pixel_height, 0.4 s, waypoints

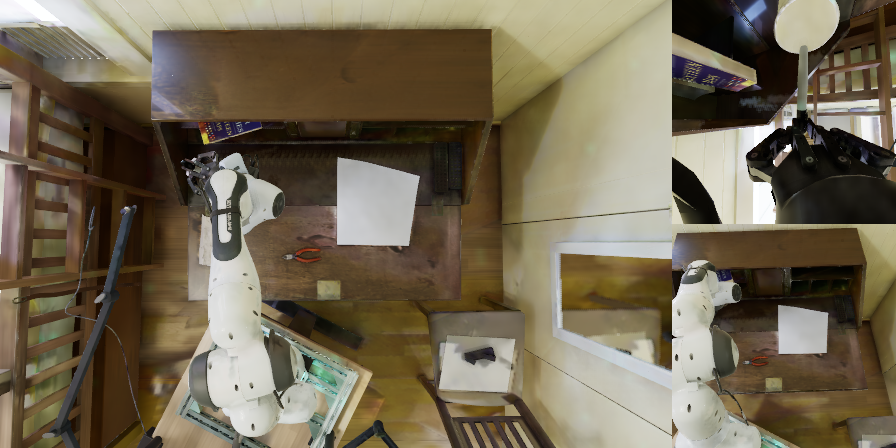R -437 1212 218, -84 40 37, -41 0 -91, 17. Camera 1458, 0 100 4, 100 0 0

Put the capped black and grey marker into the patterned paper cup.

R198170180500500500483
